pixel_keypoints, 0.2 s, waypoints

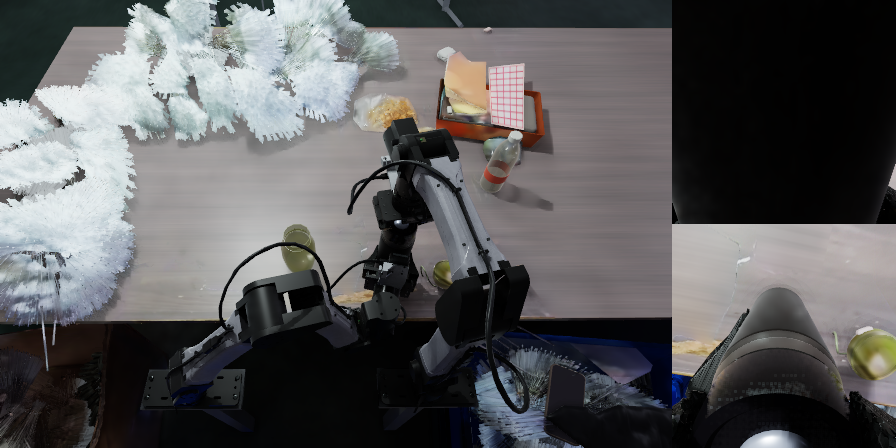R 133 -2 831, 0 45 89, 98 -16 9, 68. L 133 68 927, 22 -81 54, 98 19 -11, 74. Camera 912, 1 -54 -84

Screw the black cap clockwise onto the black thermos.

R572457505543506503581501501 L549615500568547502546541498
